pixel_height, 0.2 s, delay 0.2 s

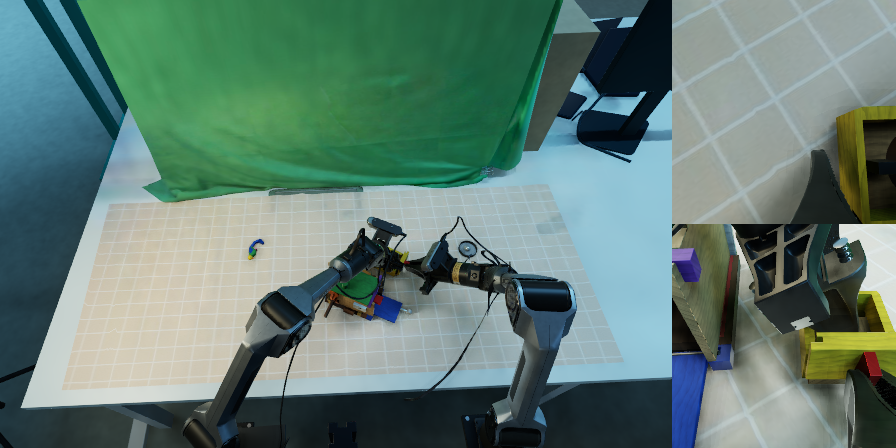R 181 986 526, -75 51 42, 48 -1 88, 5. L 108 995 561, 25 86 43, 87 -1 -49, 45. Camera 1027, -2 83 56, 100 2 0

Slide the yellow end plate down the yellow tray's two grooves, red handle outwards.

R411266041500500500495 L383256032501500499455
